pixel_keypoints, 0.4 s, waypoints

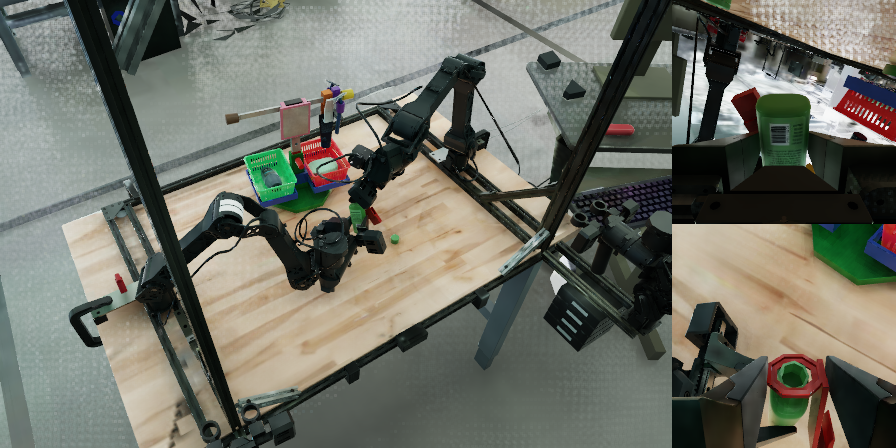R 49 -69 1251, -57 49 66, 40 -54 74, 32. L 57 -10 1278, 38 -69 61, -87 -6 48, 38. Camera 1036, 0 -67 -74

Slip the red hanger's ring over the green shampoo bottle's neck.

R557431502520463509522457490 L504546500519494493527495507
